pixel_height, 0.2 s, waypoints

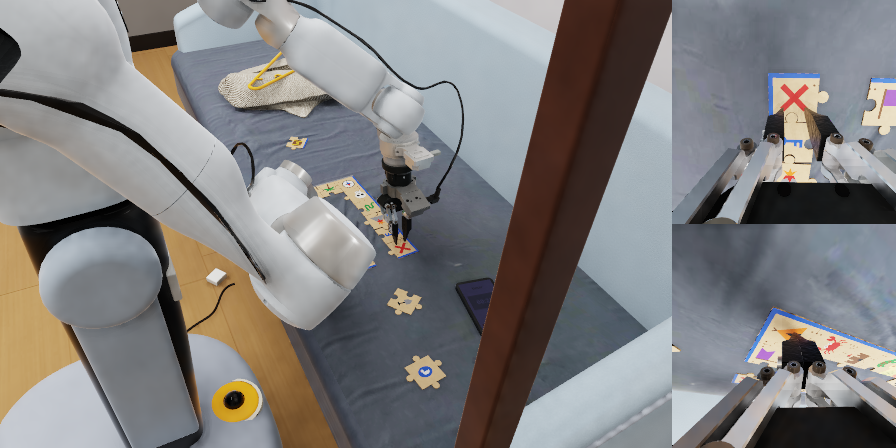R -15 812 829, 30 88 37, -78 1 63, 0. L 130 804 905, 6 99 -13, -89 0 -45, 21. Camera 823, -1 64 77, 100 1 0

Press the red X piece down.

R333267011 L402241016500500500497
